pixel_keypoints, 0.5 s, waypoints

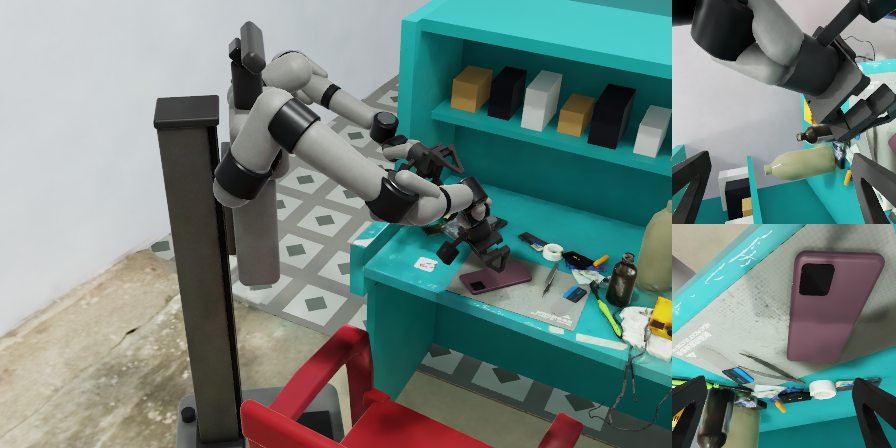R 364 79 1881, 39 66 64, -37 -52 77, 89. L 277 -93 1866, 65 61 -44, -17 69 71, 90. Base. Camera 1248, 0 -83 -56

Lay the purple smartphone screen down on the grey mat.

done
